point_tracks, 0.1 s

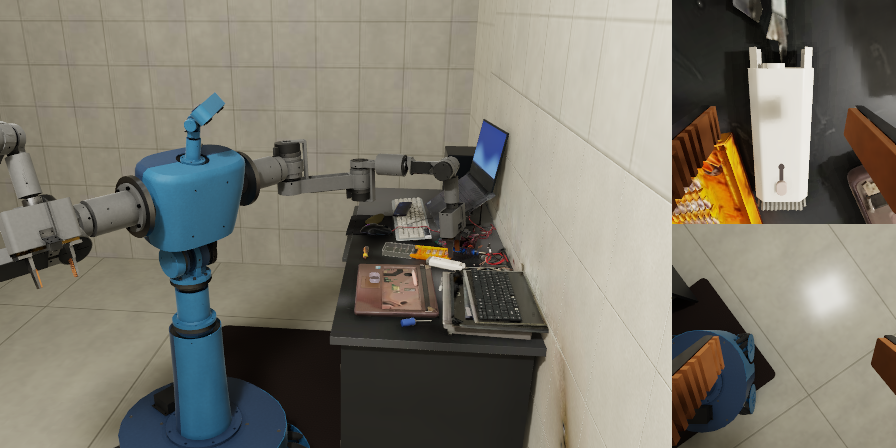R -568 107 1204, 28 96 8, -67 25 -70, 68. L 397 89 1986, 10 95 28, -50 29 -82, 58. Base. Head 36 52. Camera 834, 0 -94 -34
0: (38.3, 220.0, 1.194)
1: (78.0, 269.9, 1.235)
2: (34.8, 283.4, 1.173)
10: (452.5, 216.3, 1.952)
11: (450.2, 254.4, 1.954)
12: (457.9, 246.8, 2.018)
base: (0.000, 0.000, 0.000)
head: (0.621, 0.900)

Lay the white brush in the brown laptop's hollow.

0: (38.2, 220.0, 1.195)
1: (77.9, 269.8, 1.235)
2: (34.7, 283.4, 1.173)
10: (452.7, 216.7, 1.951)
11: (450.5, 254.8, 1.953)
12: (458.2, 247.2, 2.017)
head: (0.619, 0.899)
